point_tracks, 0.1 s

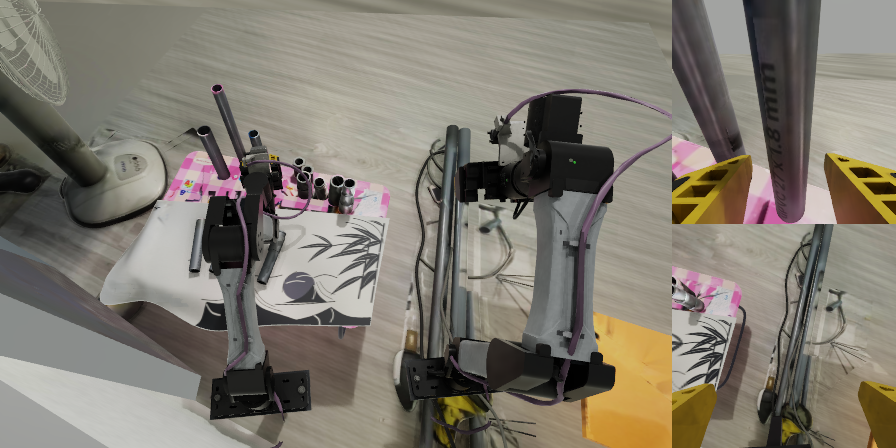R 282 -70 696, 0 -2 100, 100 -5 0, 94. L -205 -174 1057, -15 -81 57, 99 -14 7, 49. Camera 904, -2 -48 -88
0: (526.0, 178.9, 0.576)
1: (461.6, 186.7, 0.696)
2: (525.4, 183.6, 0.695)
10: (262.6, 193.6, 0.989)
11: (273.4, 158.4, 1.060)
12: (248.0, 161.6, 1.055)

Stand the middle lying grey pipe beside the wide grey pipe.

0: (526.0, 178.9, 0.576)
1: (461.5, 186.8, 0.696)
2: (525.5, 183.6, 0.695)
10: (258.0, 201.3, 0.953)
11: (276.2, 179.5, 1.057)
12: (247.6, 180.8, 1.052)
